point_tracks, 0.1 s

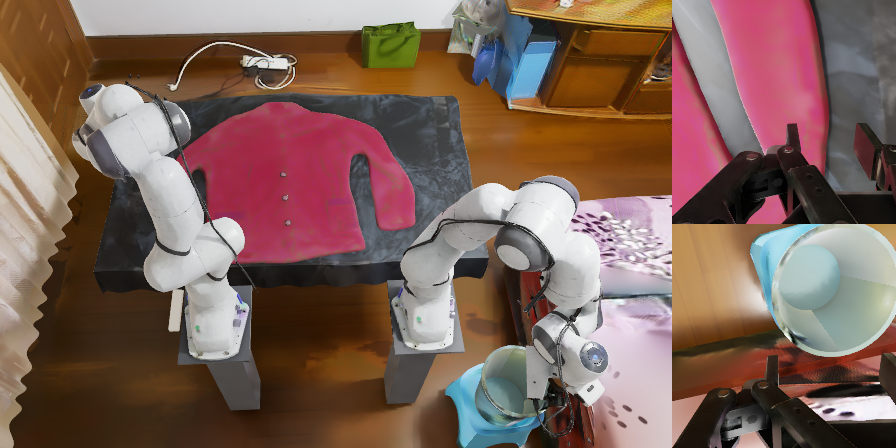R 589 450 1618, 1 44 90, 12 -89 44, 70. L -596 -166 1840, 21 57 79, -96 -6 29, 42. Camera 1599, 1 -54 -84
0: (561.3, 376.0, 1.510)
1: (547.3, 401.5, 1.598)
2: (546.0, 369.0, 1.638)
10: (129.8, 146.3, 1.745)
11: (140.1, 171.6, 1.849)
12: (156.8, 172.2, 1.831)

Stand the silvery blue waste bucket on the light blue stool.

0: (561.2, 376.0, 1.510)
1: (547.3, 401.6, 1.598)
2: (545.9, 368.9, 1.638)
10: (128.5, 148.4, 1.725)
11: (138.4, 174.1, 1.829)
12: (155.4, 174.9, 1.811)
